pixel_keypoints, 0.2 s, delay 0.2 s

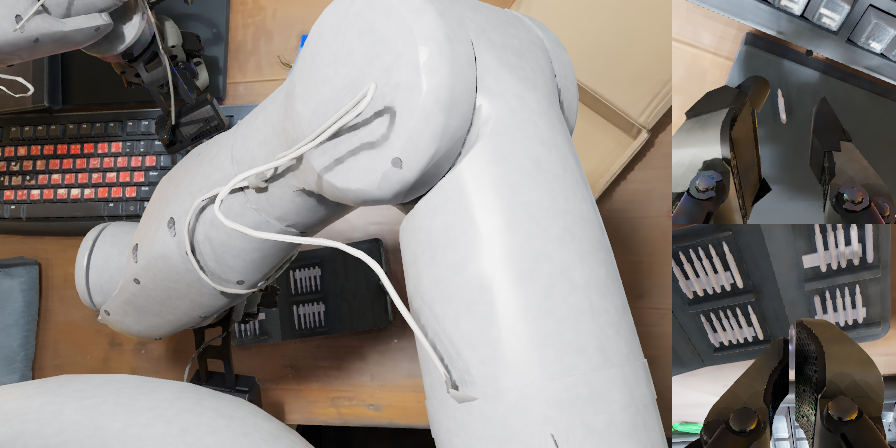R -89 82 833, 23 19 96, -97 -6 24, 2. L -178 -167 897, 23 18 96, -89 43 14, 17. Camera 854, -23 -18 -96

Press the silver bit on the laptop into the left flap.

R359581523410599521395599519 L301199516335277514364251514
